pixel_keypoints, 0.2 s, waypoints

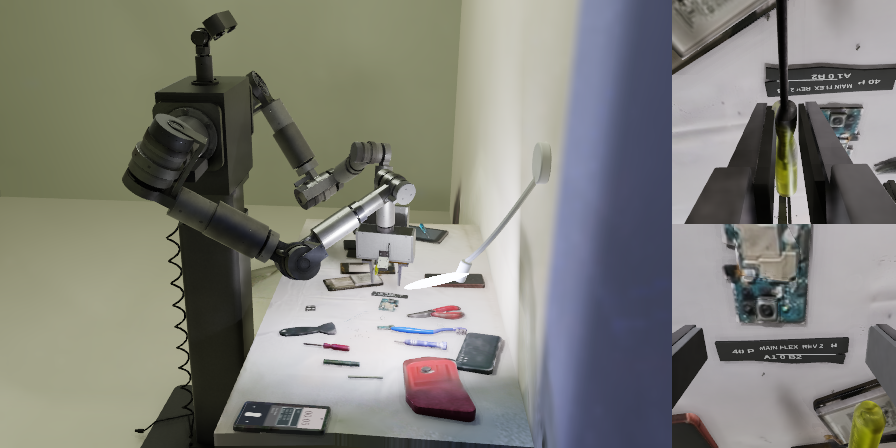R 135 149 1908, 4 86 50, -97 -8 22, 64. L 121 101 1986, -4 99 13, 97 7 -22, 8. Camera 869, 0 -94 -34

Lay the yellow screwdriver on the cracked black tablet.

R553542503570601503536594504 L549482530551543529544543528
